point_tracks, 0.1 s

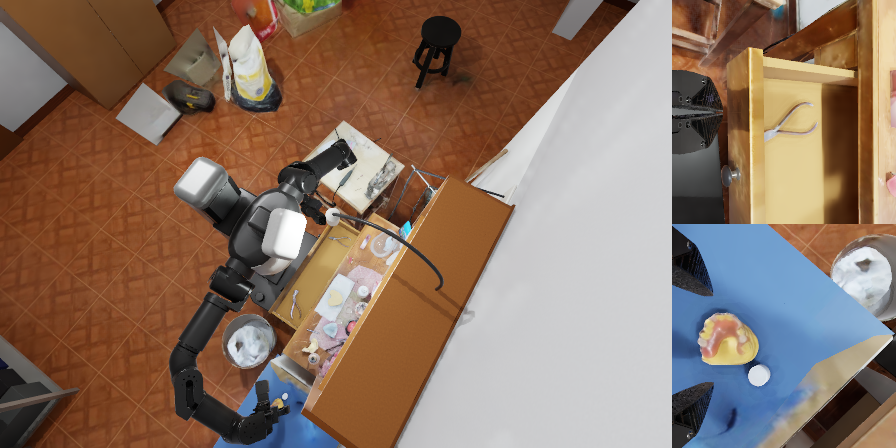R -258 782 1339, 0 39 92, 98 -18 8, 84. L -64 -4 1721, 52 59 62, -57 78 -26, 0. Camera 1705, 0 -32 -95
0: (269.1, 415.2, 1.229)
1: (262.2, 413.2, 1.335)
2: (286.8, 407.7, 1.343)
10: (311.6, 209.6, 1.647)
11: (323.1, 224.8, 1.719)
12: (325.3, 221.9, 1.724)

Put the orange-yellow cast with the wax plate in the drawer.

0: (269.9, 414.6, 1.238)
1: (263.0, 413.3, 1.344)
2: (287.3, 406.9, 1.354)
10: (311.5, 209.6, 1.647)
11: (323.1, 224.8, 1.719)
12: (325.2, 221.9, 1.724)
